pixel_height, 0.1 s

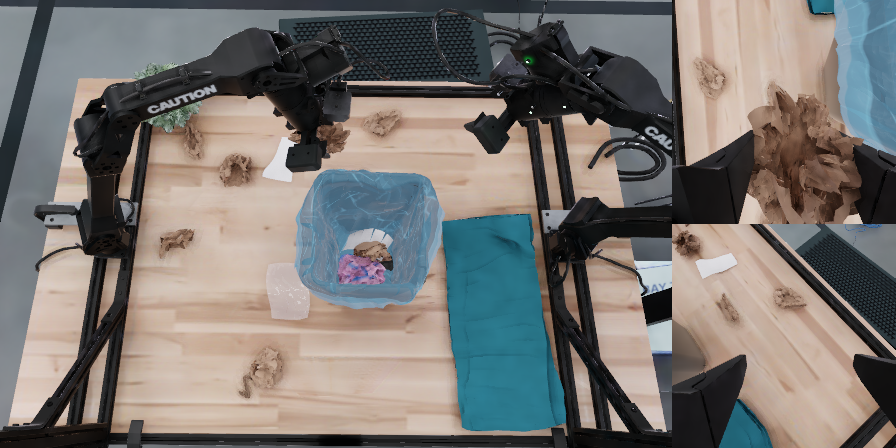R 261 770 472, -44 82 36, 63 0 78, 79. L -12 792 426, 38 92 -3, -10 0 -100, 54. Camera 1019, 1 95 32, 100 -1 0

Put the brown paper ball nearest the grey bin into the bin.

R484110249500500500500 L331140268498498482459
